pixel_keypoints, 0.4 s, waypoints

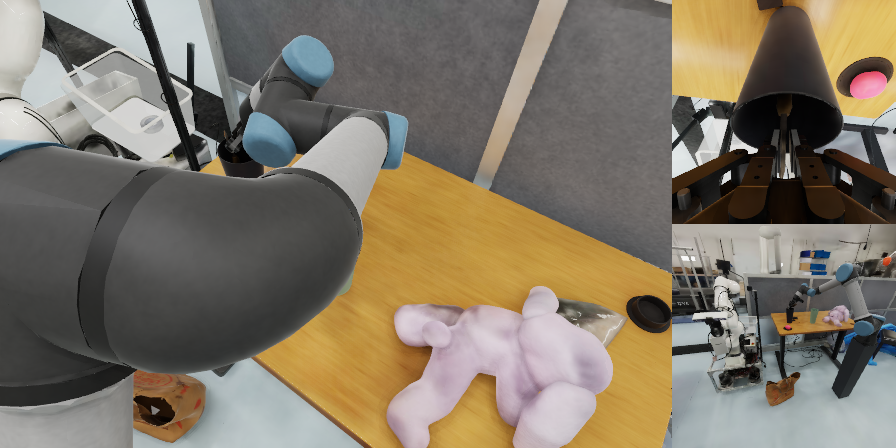R -201 -161 854, -57 27 78, -41 73 -55, 8. Camera 760, -1 -60 -80

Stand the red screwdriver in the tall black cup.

R427342507403379504398389509
